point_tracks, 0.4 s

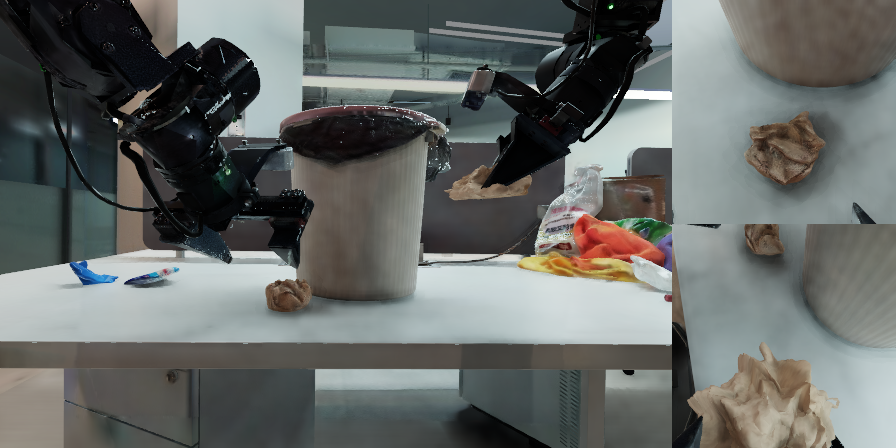R 176 -41 410, -65 74 18, 26 0 96, 53. L -89 38 408, 25 65 71, 94 2 -35, 87. Camera 112, 2 -100 -1
0: (570.7, 104.3, 0.389)
1: (495.4, 184.4, 0.375)
2: (485.6, 190.8, 0.446)
10: (203.9, 178.9, 0.323)
11: (300.6, 260.1, 0.390)
12: (219.3, 254.8, 0.427)

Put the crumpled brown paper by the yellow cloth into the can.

0: (562.4, 31.9, 0.378)
1: (477.5, 119.8, 0.396)
2: (479.0, 127.3, 0.426)
10: (204.0, 178.8, 0.323)
11: (300.8, 260.2, 0.390)
12: (219.2, 254.8, 0.427)
